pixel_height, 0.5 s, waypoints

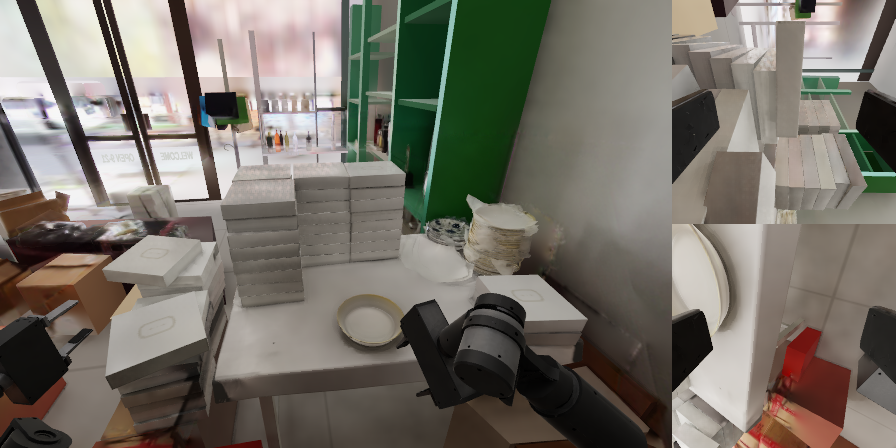R 157 529 409, -16 89 43, 31 46 -83, 86. L -629 513 531, 9 0 100, 0 -100 0, 83. Base. Head 0 26. Camera 635, 0 44 90, 100 0 0

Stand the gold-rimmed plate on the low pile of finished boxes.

R413367106500500500500 L077320122500500500498 B525503500
